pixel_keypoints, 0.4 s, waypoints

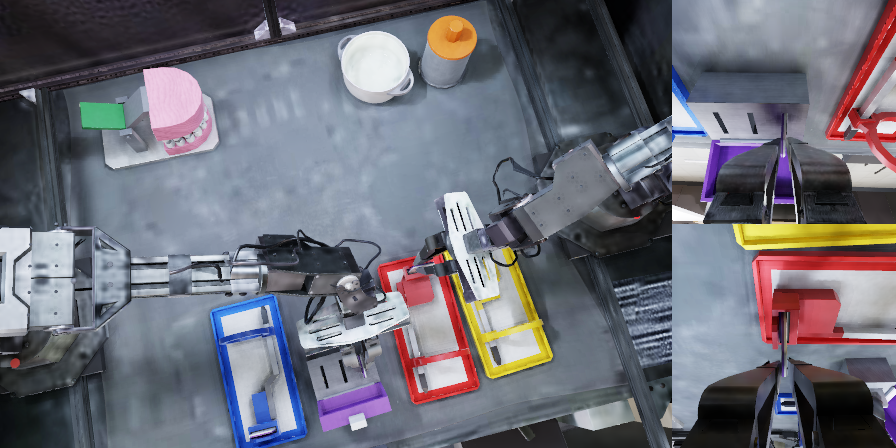R 131 62 814, -46 32 83, 24 94 -23, 3. L 39 208 796, 13 68 72, 96 -27 8, 1. Camera 887, -1 -24 -97

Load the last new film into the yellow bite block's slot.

R640526500584552499588569501 L519641469536707472524712473
